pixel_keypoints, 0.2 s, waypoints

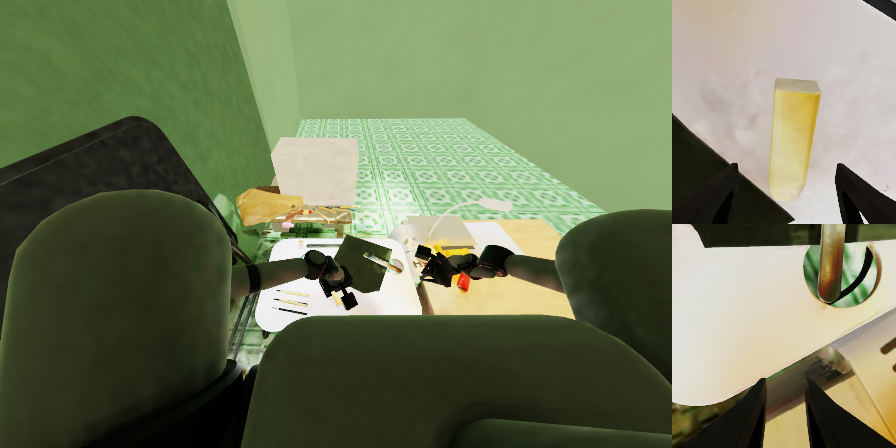R 319 189 684, -38 48 79, 47 -64 61, 23. L 0 247 704, 1 69 73, -88 35 -33, 57. Base. Camera 726, 0 -69 -72

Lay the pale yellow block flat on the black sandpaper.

R616562501586586495588568505 L499580509489609507510595507 B500500500
